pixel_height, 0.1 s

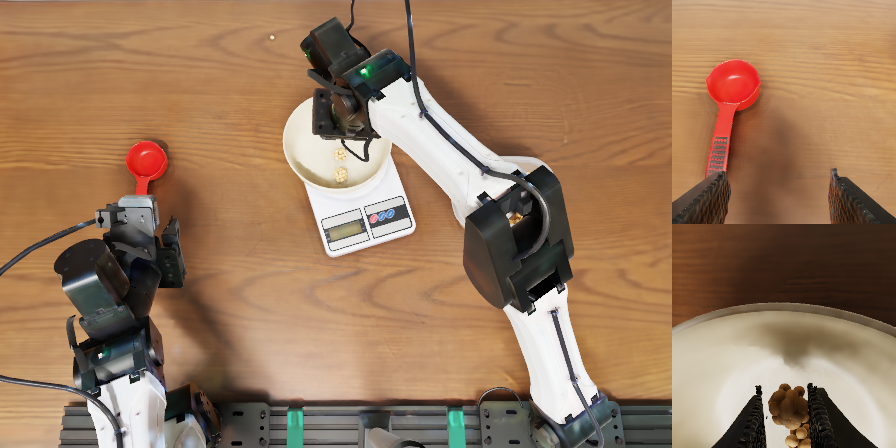R 0 794 424, -16 94 29, 99 16 1, 22. L -257 748 238, -2 55 83, 100 1 2, 44. Camera 883, -1 95 31, 100 1 0

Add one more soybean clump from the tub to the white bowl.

R339131078495499499504 L144216134482508502501
